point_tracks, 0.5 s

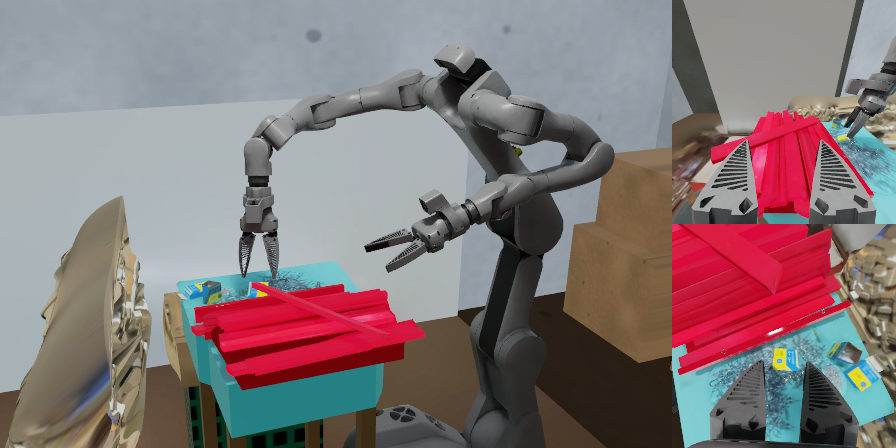R -211 134 1915, 0 99 11, -100 -1 7, 74. L 104 81 1690, -89 42 -19, -34 -32 89, 119. Camera 865, 0 -94 -34
0: (258.8, 229.6, 1.902)
1: (276.1, 273.2, 1.912)
2: (242.2, 272.6, 1.918)
10: (421.7, 236.3, 1.713)
11: (368.1, 247.5, 1.752)
12: (390.7, 268.0, 1.629)

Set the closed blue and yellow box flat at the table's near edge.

0: (258.6, 231.5, 1.904)
1: (276.0, 275.2, 1.915)
2: (241.5, 274.4, 1.921)
